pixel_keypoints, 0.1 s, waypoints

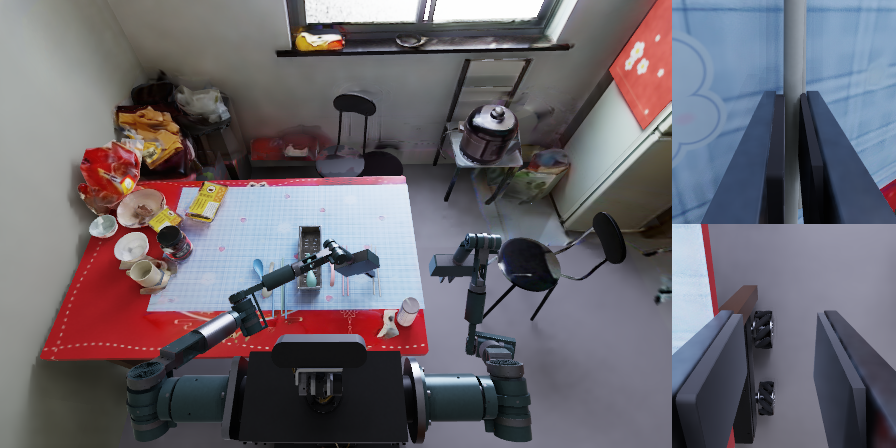R 401 200 1280, 1 53 85, 100 0 -1, 23. L 142 199 1388, 57 45 69, 82 -31 -48, 4. Camera 1320, -2 -54 -84

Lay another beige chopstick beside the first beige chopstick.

R618561500604581500613581500 L519560511536576513534578508
